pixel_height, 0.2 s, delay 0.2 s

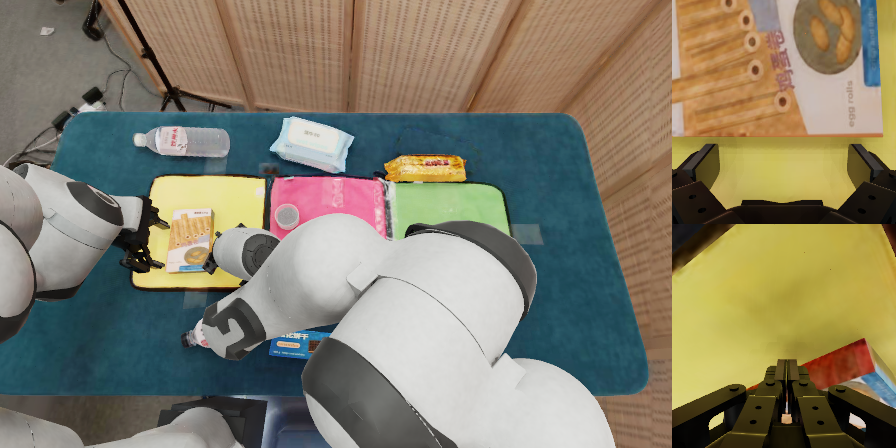R -260 820 271, -47 82 32, -58 -1 -82, 1. L -393 827 275, 29 96 1, 3 0 -100, 85. Camera 850, 0 93 37, 100 0 0

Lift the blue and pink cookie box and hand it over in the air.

R222243087500493497499 L147237070499501494500
